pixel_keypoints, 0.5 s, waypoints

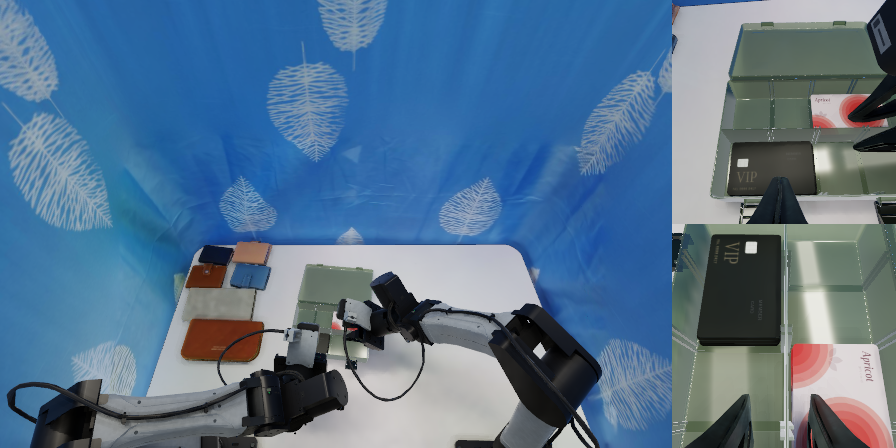R 32 268 841, -69 39 61, 11 -78 62, 29. L -61 267 735, 10 -27 96, 99 8 -8, 0. Camera 864, -2 -63 -78

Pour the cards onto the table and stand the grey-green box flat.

R548645512512667522513655501 L460743500477684500468683500
